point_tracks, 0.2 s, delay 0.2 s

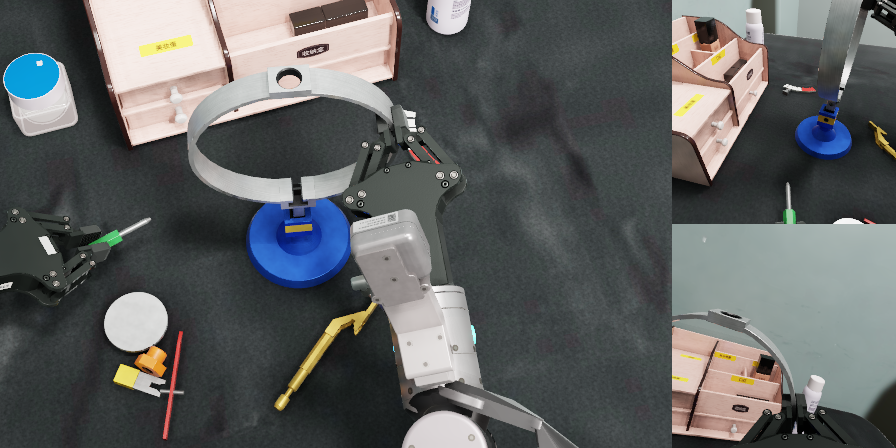R 42 -80 774, -15 -94 30, 94 -23 -25, 4. L -213 17 896, 72 -17 68, 53 75 -38, 11. Camera 860, 0 -45 -89
0: (419.2, 270.3, 0.738)
1: (376.5, 123.2, 0.777)
2: (407.1, 115.1, 0.771)
10: (-37.4, 270.6, 0.814)
11: (102.1, 257.5, 0.890)
12: (86.3, 230.3, 0.901)

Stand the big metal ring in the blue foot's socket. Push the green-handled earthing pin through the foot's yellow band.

0: (418.6, 273.3, 0.744)
1: (378.7, 126.4, 0.782)
2: (403.7, 119.8, 0.777)
10: (-37.4, 270.6, 0.814)
11: (99.2, 252.4, 0.892)
12: (89.1, 235.0, 0.899)
